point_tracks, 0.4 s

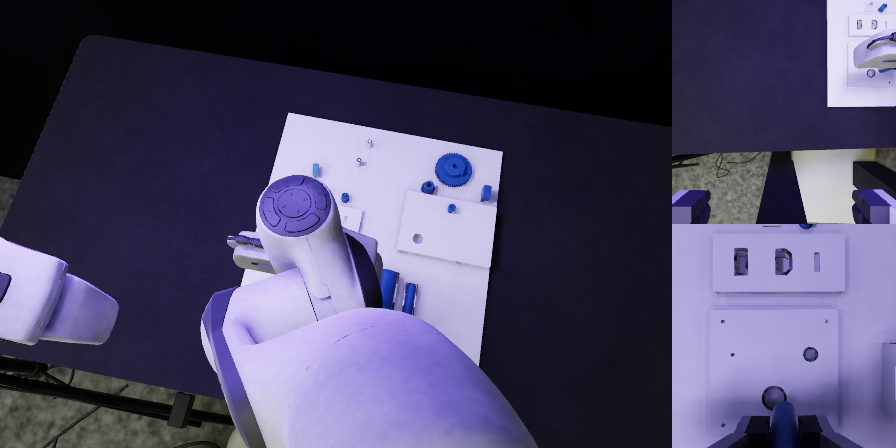R -37 75 750, 1 33 94, 98 19 -7, 15. L -291 83 494, 1 35 94, 98 20 -8, 78. Camera 807, 0 -33 -94
0: (305.5, 252.5, 0.636)
1: (299.0, 273.1, 0.751)
2: (322.3, 277.8, 0.748)
10: (-55.3, 278.7, 0.381)
11: (82.2, 320.4, 0.490)
12: (-11.8, 298.9, 0.498)

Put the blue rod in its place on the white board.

0: (300.5, 255.7, 0.644)
1: (299.1, 276.7, 0.758)
2: (312.3, 279.4, 0.756)
10: (-55.3, 278.7, 0.381)
11: (82.4, 320.4, 0.490)
12: (-11.9, 298.9, 0.498)
